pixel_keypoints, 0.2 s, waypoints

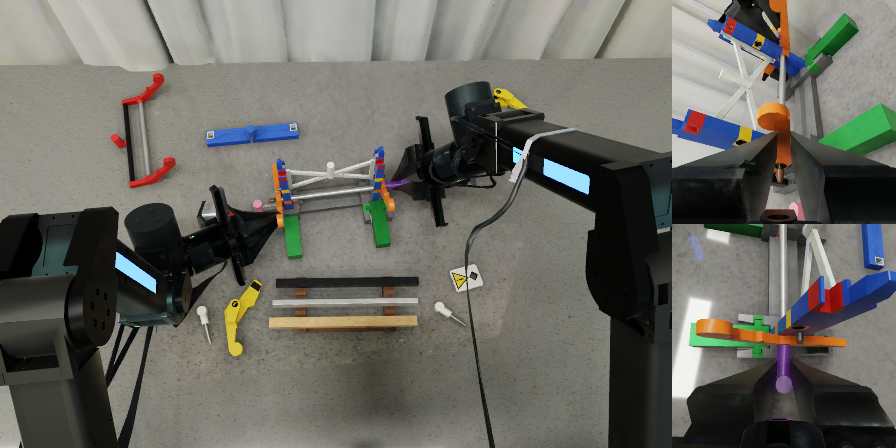R 102 -67 781, -54 18 82, -13 -98 13, 11. L -96 -7 737, 81 -39 43, 9 82 57, 9. Camera 761, 0 -38 -93

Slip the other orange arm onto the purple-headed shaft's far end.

R614409500562449501560431499 L371536500444499497442483505
